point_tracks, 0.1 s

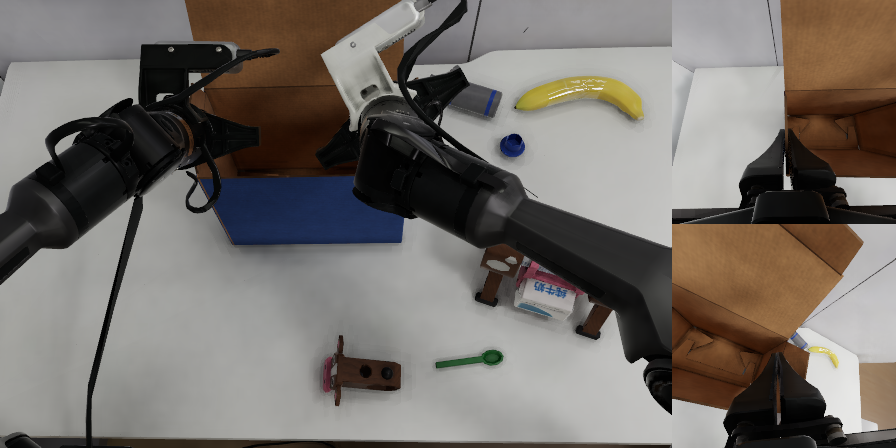R 56 -132 705, 5 -38 92, 85 -47 -24, 0. L -160 -105 733, 1 -20 98, 100 -1 -1, 2. Camera 851, -5 -40 -92
0: (390.8, 129.9, 0.594)
1: (379.3, 107.8, 0.707)
2: (395.2, 98.4, 0.702)
10: (167.5, 139.1, 0.616)
11: (205.4, 131.9, 0.733)
12: (185.7, 132.2, 0.733)

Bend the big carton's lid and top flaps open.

0: (384.5, 130.6, 0.593)
1: (375.3, 109.3, 0.706)
2: (391.3, 100.1, 0.702)
10: (158.7, 127.8, 0.622)
11: (202.2, 121.8, 0.738)
12: (185.1, 121.5, 0.739)
